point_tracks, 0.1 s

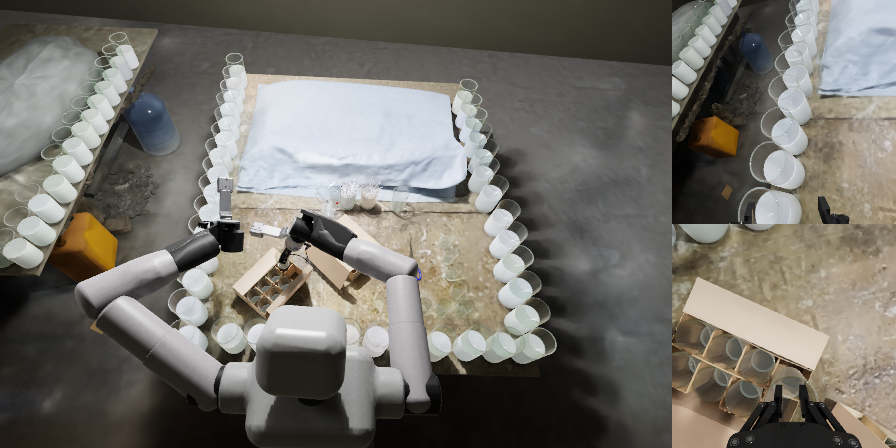R -193 118 1311, -35 41 85, 28 -81 51, 17. L -396 -2 1204, -43 -11 89, 90 2 44, 70. Camera 1320, 2 -52 -85
0: (290.4, 245.0, 1.209)
1: (280.4, 261.4, 1.301)
2: (284.1, 252.5, 1.320)
10: (221.6, 227.8, 1.096)
11: (229.9, 223.6, 1.223)
12: (201.5, 222.9, 1.184)

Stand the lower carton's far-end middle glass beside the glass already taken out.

0: (290.2, 244.4, 1.208)
1: (279.1, 263.1, 1.295)
2: (284.5, 249.9, 1.323)
10: (221.5, 227.8, 1.096)
11: (229.9, 223.6, 1.223)
12: (201.4, 223.0, 1.184)
